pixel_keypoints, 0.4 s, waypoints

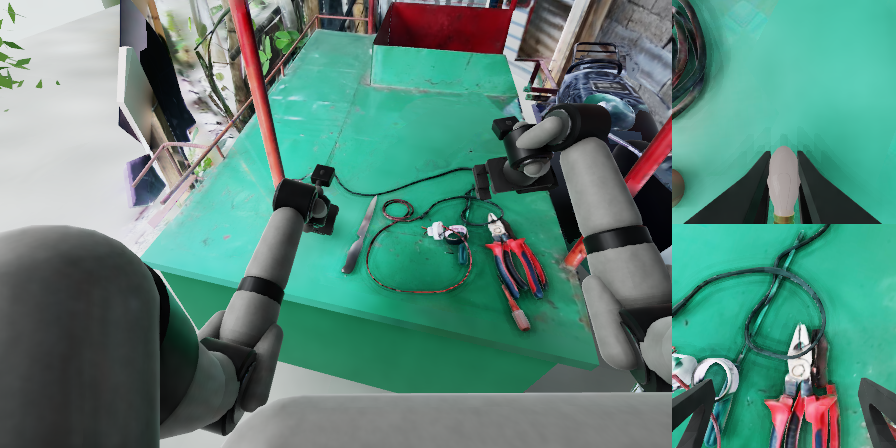R 338 -71 677, 11 25 96, 99 -15 -8, 89. L -33 -7 785, 20 14 97, 94 24 -23, 16. Base. Camera 578, -1 -70 -72

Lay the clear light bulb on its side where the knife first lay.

R690411500637454500692442500 L472486508492502508480497506 B500500500
